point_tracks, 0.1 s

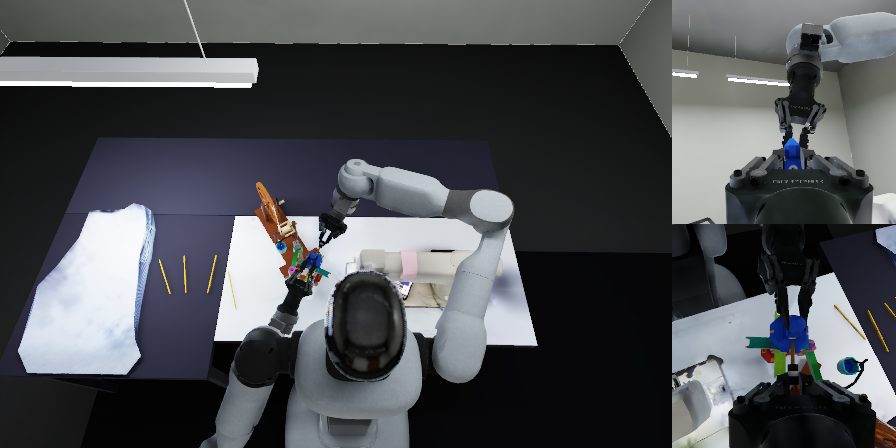R -45 63 1229, -35 63 69, -88 -48 0, 12. L -73 105 1187, 42 -90 11, 90 41 -14, 19. Camera 1427, 0 -50 -87
0: (335.0, 219.8, 1.147)
1: (326.6, 245.8, 1.229)
2: (317.8, 241.0, 1.229)
10: (296.5, 292.4, 1.173)
11: (318.5, 259.9, 1.184)
12: (307.4, 254.8, 1.189)

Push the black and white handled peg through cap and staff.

0: (333.8, 221.5, 1.144)
1: (323.8, 246.6, 1.226)
2: (318.4, 243.7, 1.226)
10: (296.5, 292.4, 1.173)
11: (315.8, 258.7, 1.185)
12: (310.1, 256.0, 1.188)
